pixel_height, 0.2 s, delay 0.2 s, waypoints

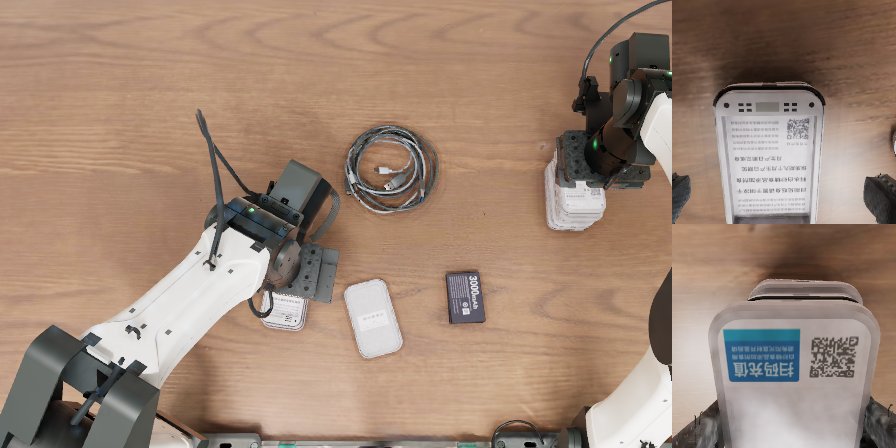R 325 808 345, -1 100 7, 100 1 -1, 60. L -80 827 212, 5 99 9, 98 -3 -18, 79. Camera 890, -2 95 33, 100 2 0

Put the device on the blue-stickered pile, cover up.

R583179081501500500493 L287276063500500499501
